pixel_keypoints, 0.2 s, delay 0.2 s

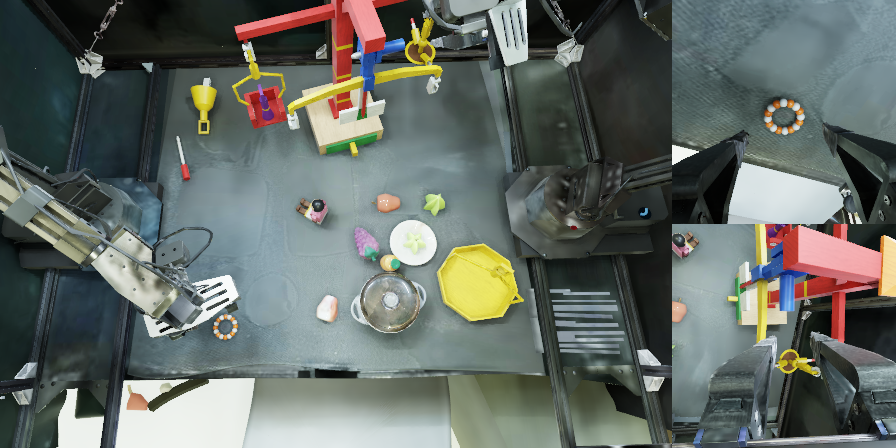R 129 -258 513, -56 -4 83, -28 -93 -23, 27. L -233 174 741, 0 31 95, 90 -42 13, 63. Camera 828, 0 -29 -96

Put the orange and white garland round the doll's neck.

R685146500603238501594175499 L356634500400625501356657500
